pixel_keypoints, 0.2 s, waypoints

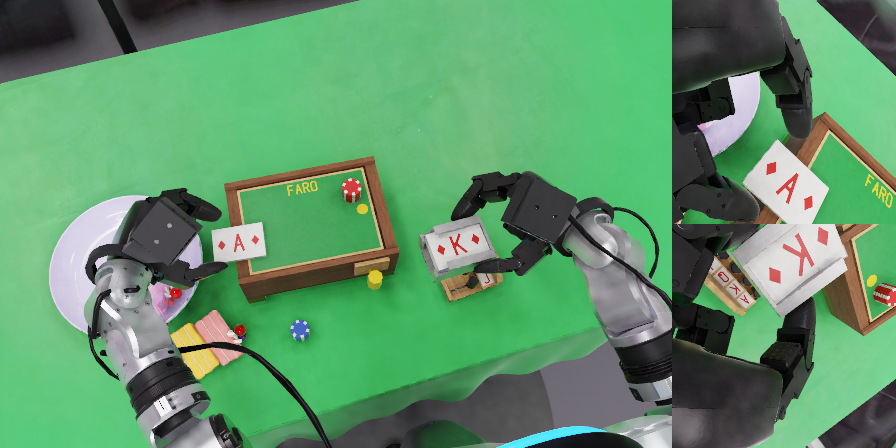R 156 18 680, -67 47 57, -29 -88 38, 53, tips 12 47 133, 11 111 128, -32 41 64. L -147 18 713, 76 12 64, 20 89 -40, 56, tips 1 -51 124, 1 -117 133, -39 -44 57. Camera 771, 0 -40 -92

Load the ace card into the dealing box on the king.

R725445500643556505625493496t500500500i500501500 L285502498385567498378474501i500500500
